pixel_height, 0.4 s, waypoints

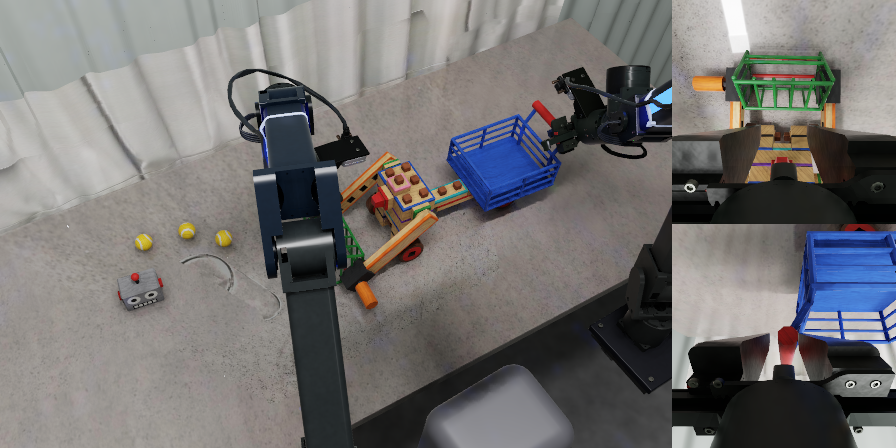R 399 878 848, -28 72 63, -91 1 -42, 30. L -28 867 676, 26 96 12, -43 0 90, 41. Camera 1037, 0 81 59, 100 1 0

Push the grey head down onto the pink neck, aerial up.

R559128166503500502501 L306204163504487499540
